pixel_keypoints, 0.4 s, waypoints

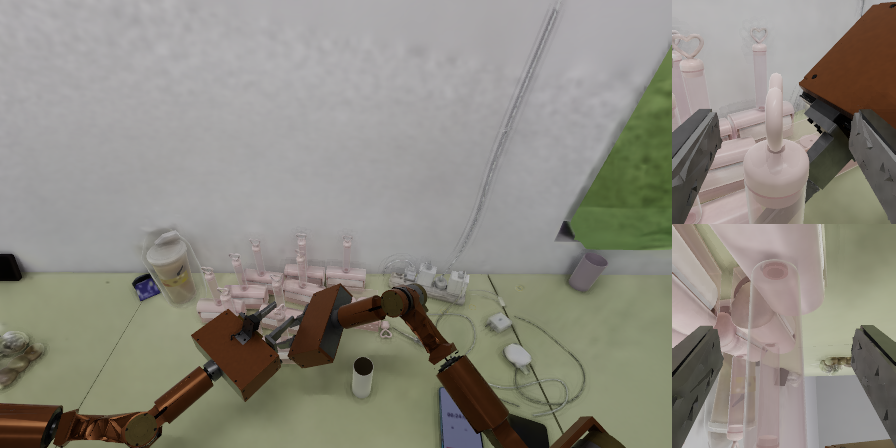R -107 243 705, -73 38 56, -27 60 -76, 46. L -117 189 665, 65 -46 61, 76 40 -51, 46. Base. Camera 733, -1 -78 -62

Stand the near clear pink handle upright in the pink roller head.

R501634456466633466454675455 L382693443445642450425618448 B500500500
